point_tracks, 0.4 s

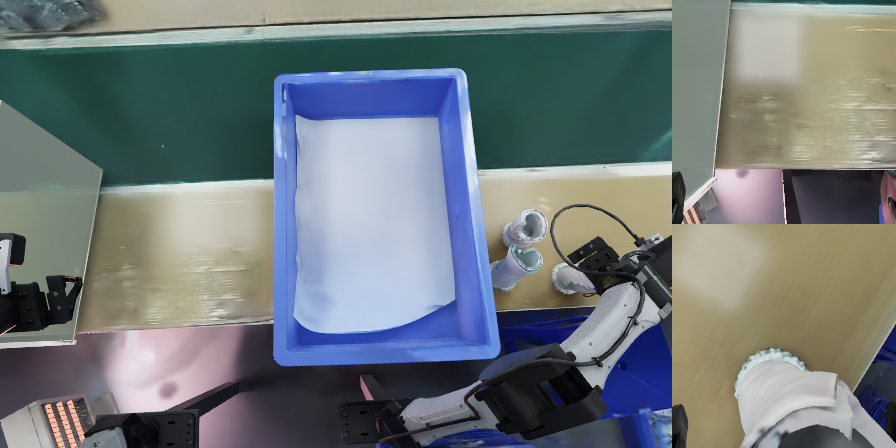R 533 100 865, 32 0 95, 57 80 -19, 97. L -445 94 648, -2 -23 97, 100 -7 0, 98. Camera 965, 0 -25 -97
0: (618.3, 280.8, 0.751)
1: (580.2, 250.1, 0.876)
2: (620.2, 297.7, 0.853)
10: (-21.4, 321.9, 0.531)
11: (80.8, 283.5, 0.648)
12: (2.8, 289.0, 0.648)

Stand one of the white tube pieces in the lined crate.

0: (614.7, 283.3, 0.760)
1: (583.1, 261.5, 0.882)
2: (609.5, 292.5, 0.866)
10: (-21.5, 322.0, 0.531)
11: (80.7, 283.5, 0.648)
12: (2.7, 288.9, 0.648)
